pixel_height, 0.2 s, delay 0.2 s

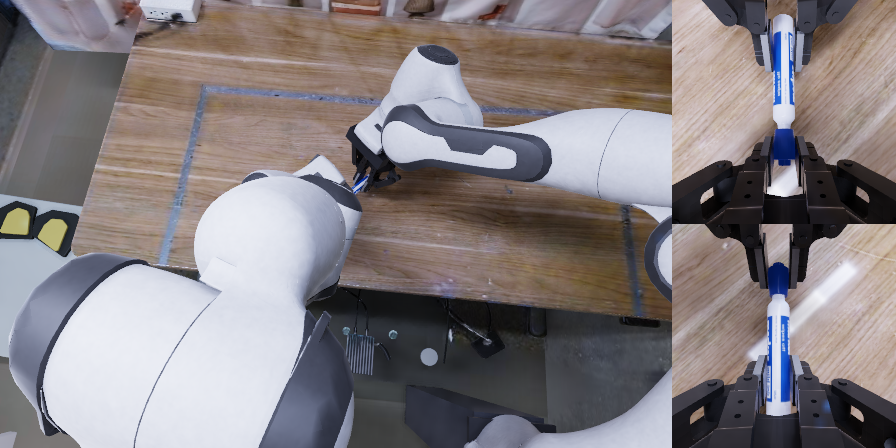R 61 863 367, -31 91 -28, -64 2 76, 17. L -7 863 310, 33 90 28, 64 0 -77, 17. Camera 934, 0 95 30, 100 0 0

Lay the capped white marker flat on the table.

R355188073497500503483 L341199073502500497484
